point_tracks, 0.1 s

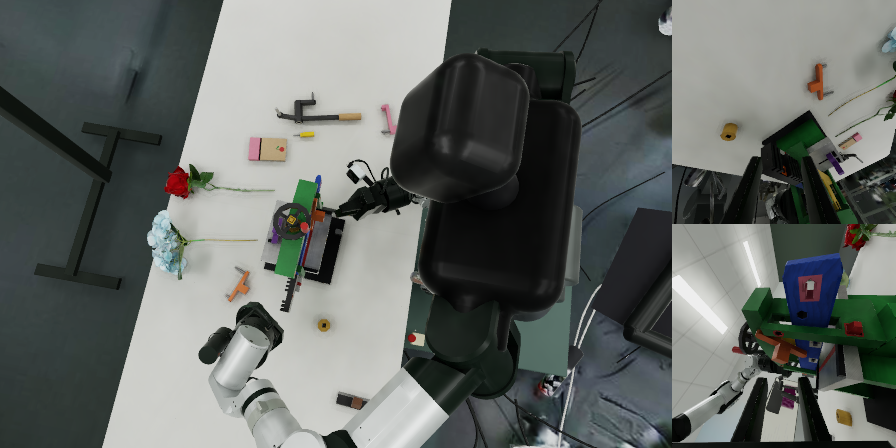R 16 -32 1120, -88 31 -35, -26 28 92, 30. L -165 221 1050, 6 -14 99, -65 -76 -7, 40. Camera 1250, 0 -22 -97
0: (382.5, 197.5, 1.162)
1: (345.2, 208.3, 1.097)
2: (339.7, 214.4, 1.143)
10: (254.4, 336.9, 0.931)
11: (258.1, 307.8, 1.048)
12: (274.8, 326.6, 1.052)

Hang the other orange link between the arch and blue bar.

0: (384.4, 190.8, 1.162)
1: (348.6, 207.3, 1.101)
2: (341.8, 209.0, 1.150)
10: (250.1, 338.8, 0.933)
11: (253.2, 311.2, 1.051)
12: (264.8, 333.3, 1.055)
